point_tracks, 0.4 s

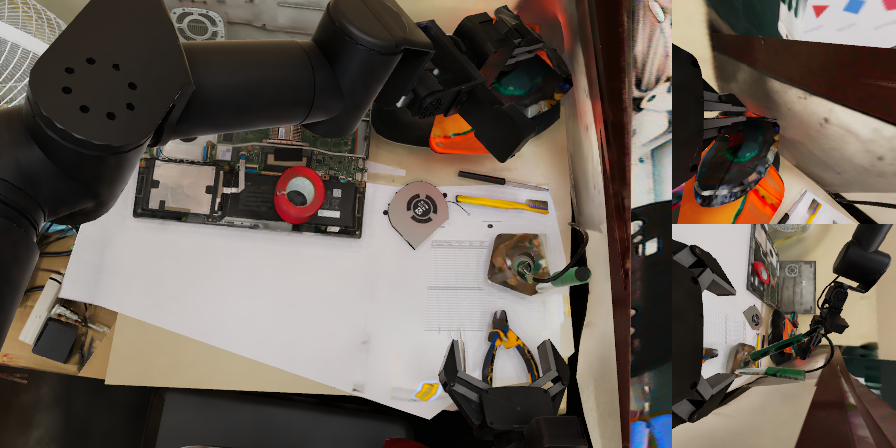R 197 133 752, -4 -86 51, 100 1 9, 107. L 232 -221 753, 77 -32 56, -33 55 77, 9. Camera 849, 9 -26 -96
0: (514.3, 433.7, 0.691)
1: (445.8, 332.6, 0.746)
2: (546.2, 332.2, 0.758)
10: (461.1, 60.6, 0.686)
11: (518.5, 53.3, 0.764)
12: (531.9, 34.7, 0.741)

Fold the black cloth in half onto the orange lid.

10: (457.8, 67.6, 0.686)
11: (516.8, 56.6, 0.762)
12: (525.9, 44.0, 0.746)
